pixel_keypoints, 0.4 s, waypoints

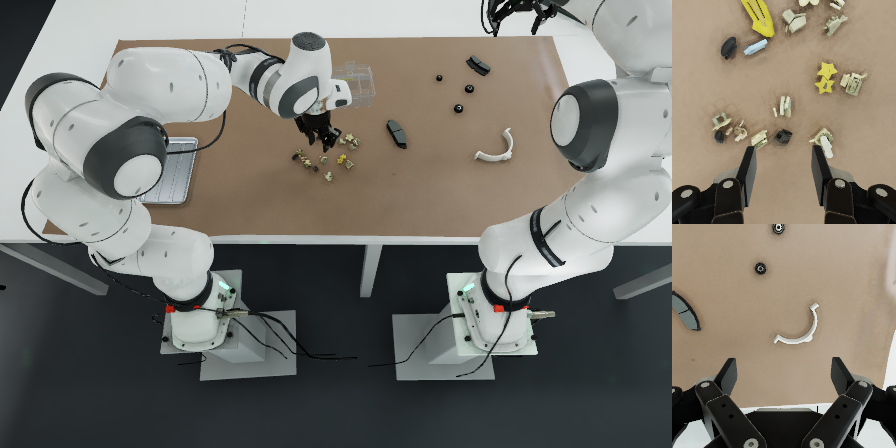R 430 -459 934, 8 49 87, 100 0 -9, 87. L -48 -226 1098, 2 44 90, 84 49 -25, 45. Camera 987, -2 -43 -90

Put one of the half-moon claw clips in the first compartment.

R694145500652219500701216500 L484345531498393528476378529
